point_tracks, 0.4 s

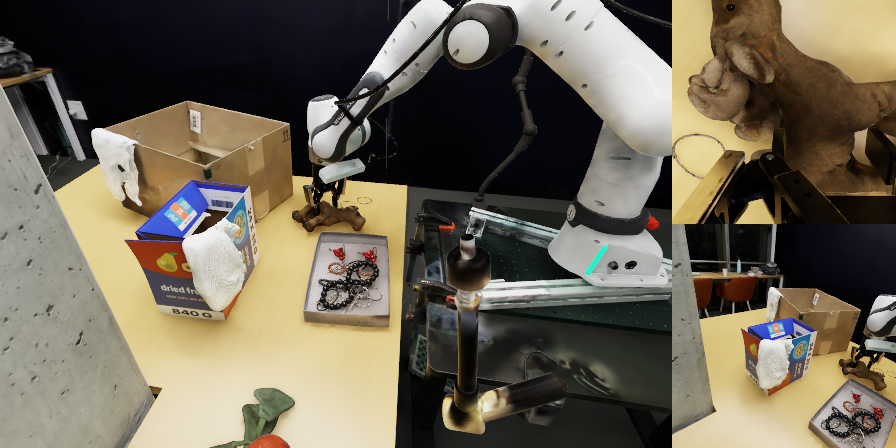R -31 -50 1193, 2 82 57, -83 33 -45, 63. Camera 683, 0 -82 -57
0: (324.9, 174.1, 1.125)
1: (337.0, 204.2, 1.212)
2: (315.0, 212.3, 1.174)

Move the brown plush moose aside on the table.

0: (325.3, 174.1, 1.126)
1: (337.0, 204.2, 1.212)
2: (315.1, 212.2, 1.175)
